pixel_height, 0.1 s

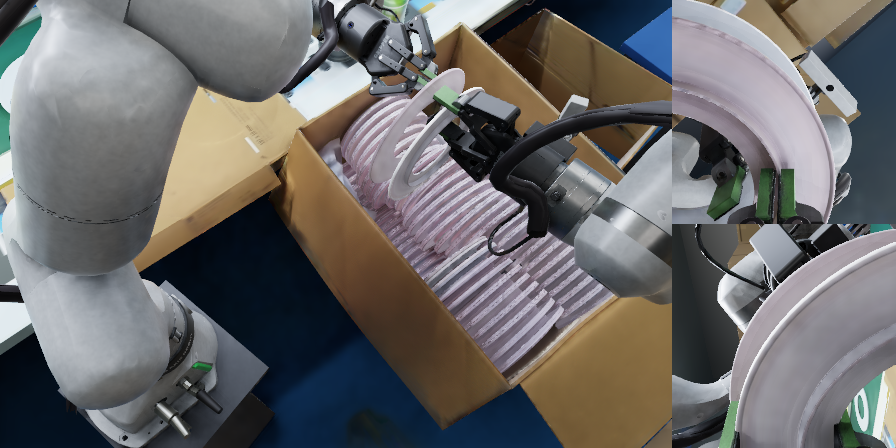R 137 550 419, -72 0 69, 0 100 -1, 49. L 143 577 480, 73 -1 -69, 53 -64 56, 7. Camera 863, 0 91 42, 100 0 0

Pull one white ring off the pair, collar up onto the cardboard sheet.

R440109316501500500460 L439088284501500501493
